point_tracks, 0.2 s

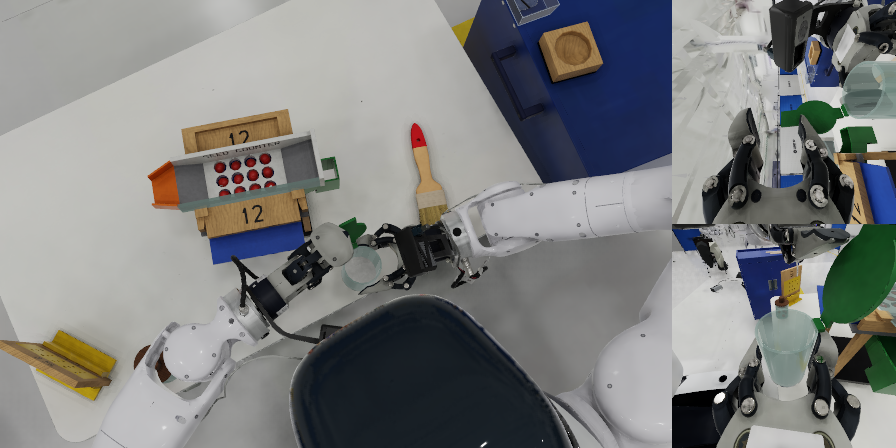R 33 71 1082, -95 32 4, -31 -93 19, 63. L 8 24 968, 79 -60 13, 0 20 98, 50. Camera 1299, 0 -20 -98
0: (431.7, 244.8, 1.077)
1: (365.9, 295.9, 1.074)
2: (348.7, 244.6, 1.090)
10: (271.8, 295.1, 0.952)
11: (341.6, 245.7, 1.002)
12: (342.2, 236.5, 0.934)

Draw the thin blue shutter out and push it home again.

0: (431.8, 245.0, 1.077)
1: (361.6, 283.1, 1.078)
2: (353.0, 257.2, 1.086)
10: (269.1, 300.6, 0.952)
11: (339.3, 251.0, 1.001)
12: (339.4, 242.1, 0.932)
